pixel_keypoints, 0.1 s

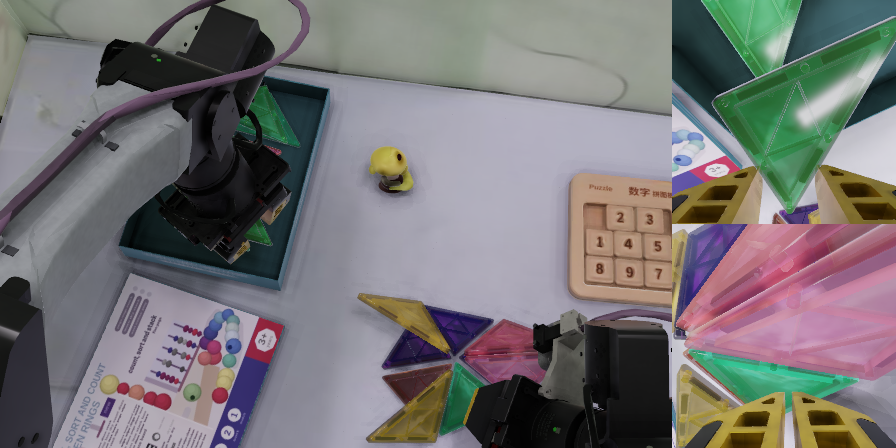R 135 177 782, -50 1 87, 77 46 44, 3. L -79 3 789, 19 38 90, 66 -73 17, 27. Camera 817, 0 -35 -94

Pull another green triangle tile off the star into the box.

R741824500634776499656791501 L375389536401447537386490535
